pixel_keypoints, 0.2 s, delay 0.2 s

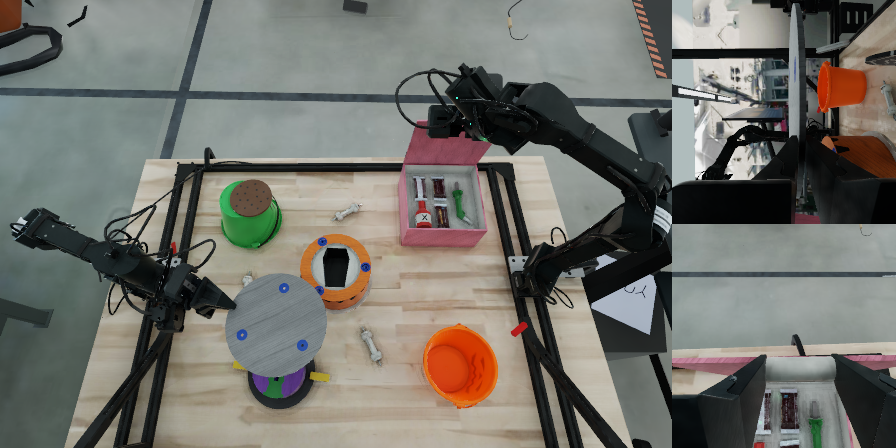R 274 -218 764, 3 -34 94, 100 2 -3, 40. L -198 153 687, 94 29 -16, 2 43 90, 4. Camera 919, -2 -44 -90

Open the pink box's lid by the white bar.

R646338515623331511632330512 L341590500398621496394619504
